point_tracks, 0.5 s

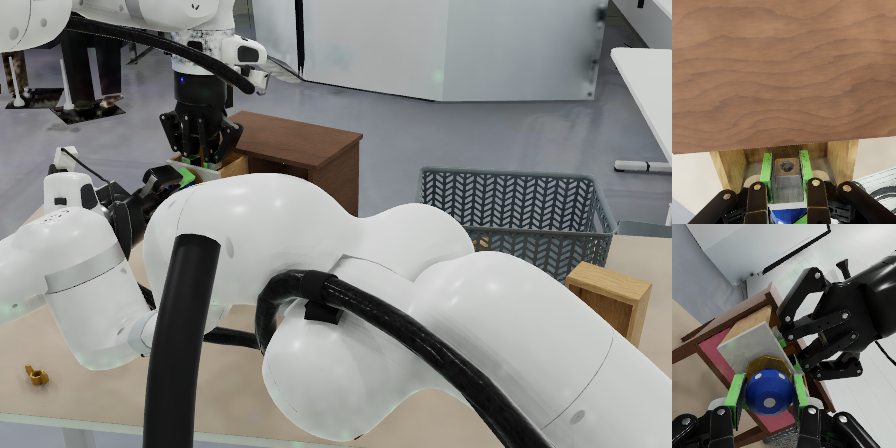R -225 -53 1108, 47 -40 79, 46 -65 -60, 39. L -200 -73 1146, -5 93 37, 87 22 -43, 22. Camera 671, 0 -89 -46
0: (122.6, 220.4, 1.013)
1: (172.9, 201.1, 1.125)
2: (186.6, 173.2, 1.090)
10: (200.8, 95.7, 1.102)
11: (213.5, 178.0, 1.137)
12: (190.9, 172.6, 1.156)

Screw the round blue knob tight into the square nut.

0: (123.8, 227.0, 1.015)
1: (173.3, 189.3, 1.113)
2: (184.5, 190.7, 1.104)
10: (201.1, 95.5, 1.102)
11: (208.0, 176.4, 1.142)
12: (197.1, 173.8, 1.151)
